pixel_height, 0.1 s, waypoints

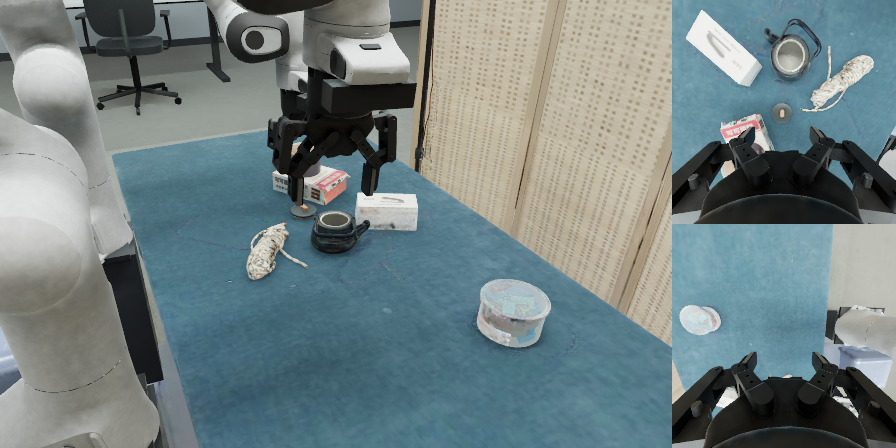R -1 292 569, -7 100 0, -92 -6 -39, 85. L -70 442 1021, 0 100 0, -77 0 -64, 85. Camera 580, 0 51 86, 100 -1 0

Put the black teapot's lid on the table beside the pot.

done
